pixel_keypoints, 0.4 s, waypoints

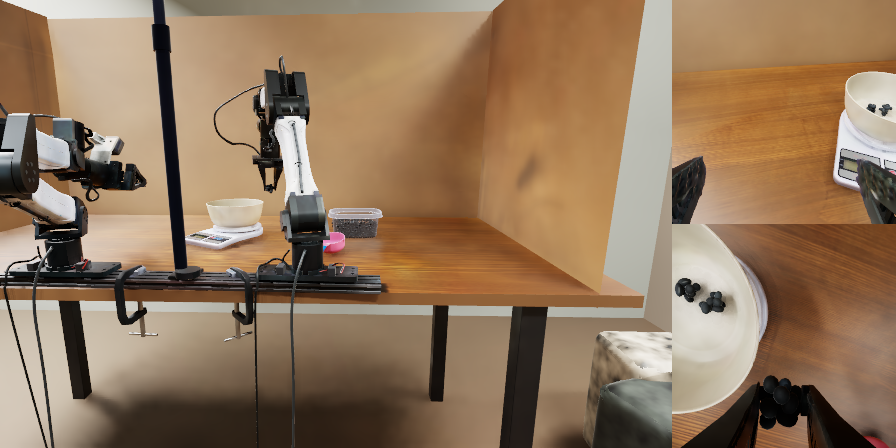R -198 -111 1205, -5 95 31, 97 -3 24, 21. L -547 -111 1054, 23 7 97, 97 5 -23, 95. Camera 290, 0 -98 -20

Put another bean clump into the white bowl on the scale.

R407383493402443500413442499 L255424500312438499273436501
